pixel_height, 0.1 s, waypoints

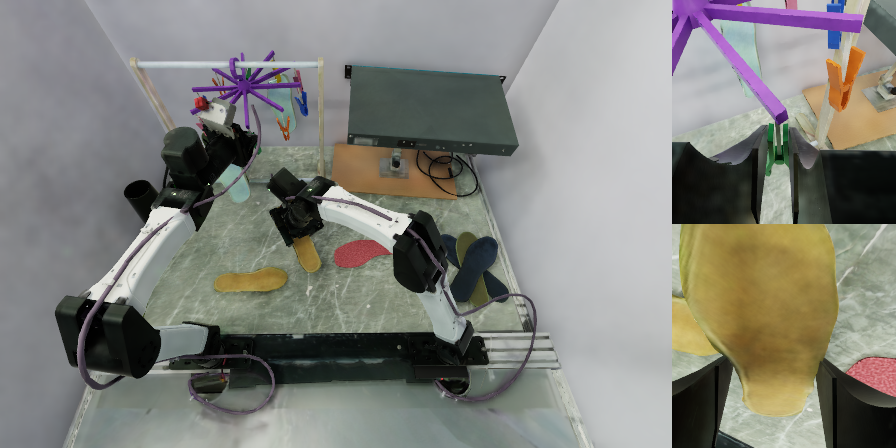R -91 749 415, -29 92 27, 82 10 56, 60. L -191 506 550, 40 2 92, 92 0 -40, 14. Camera 856, 2 85 52, 100 -2 0

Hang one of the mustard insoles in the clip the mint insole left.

R293223145523492521459 L251136350500500500486
